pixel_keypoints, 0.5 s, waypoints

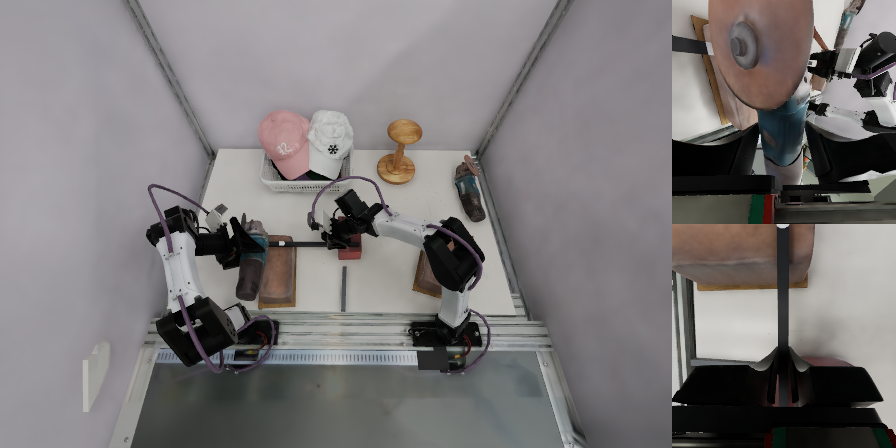R -22 68 991, -70 38 61, -3 -86 51, 14. L -233 84 839, 67 1 74, 64 -53 -57, 67. Camera 964, -1 -51 -86

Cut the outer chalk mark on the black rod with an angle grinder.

R520511500493534504493527496 L378547511424538514417551487
